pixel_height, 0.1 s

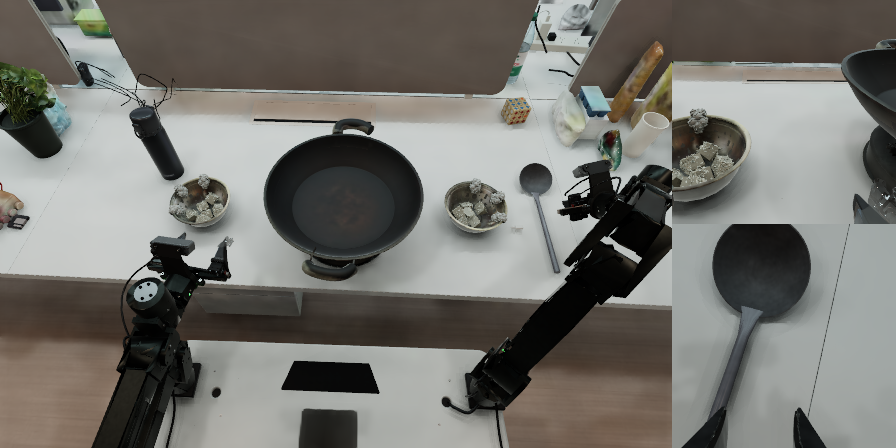R 557 770 576, -10 74 67, 98 -4 19, 34. L -292 705 436, 20 8 98, 98 -4 -20, 89. Camera 855, -1 83 56, 100 2 0

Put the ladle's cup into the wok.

R564207065498510503501
